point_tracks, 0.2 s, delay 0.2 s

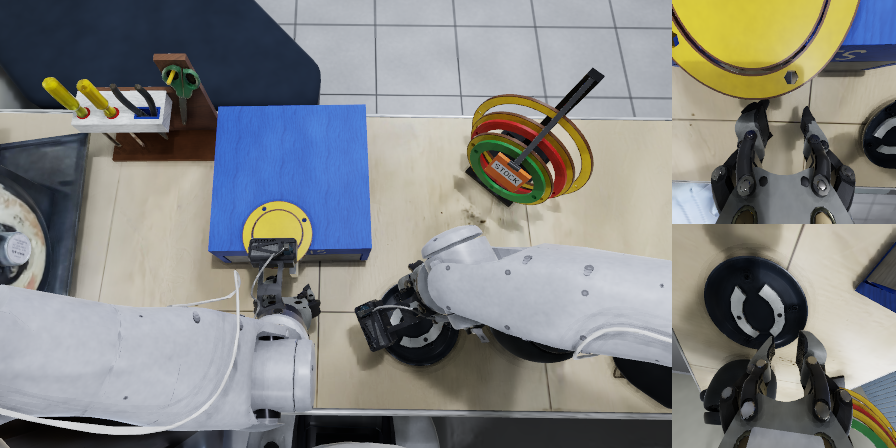R 142 122 688, -3 27 96, -39 -89 23, 30. L -75 116 689, -1 -22 97, 100 -2 0, 40. Camera 753, 0 -28 -96
0: (437.6, 287.1, 0.572)
1: (424.9, 308.7, 0.682)
2: (412.1, 281.5, 0.693)
10: (284.3, 323.7, 0.572)
11: (309.9, 290.9, 0.690)
12: (275.0, 291.6, 0.689)

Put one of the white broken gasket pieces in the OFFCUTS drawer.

0: (426.8, 296.6, 0.577)
1: (419.2, 317.0, 0.686)
2: (404.8, 291.0, 0.699)
10: (284.3, 323.8, 0.572)
11: (309.7, 291.0, 0.690)
12: (275.1, 291.6, 0.689)
